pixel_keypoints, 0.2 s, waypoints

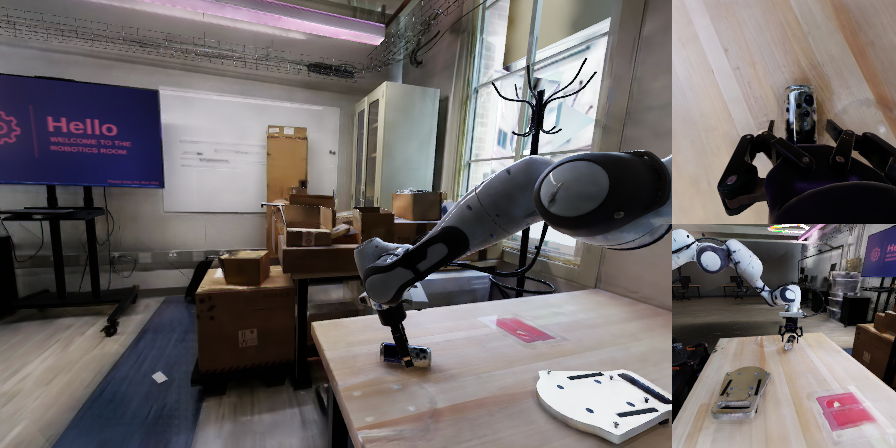R 201 369 782, 36 93 9, -11 14 -98, 86. Camera 495, 3 -99 -14

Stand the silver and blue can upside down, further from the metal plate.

R556640502569687478572709528
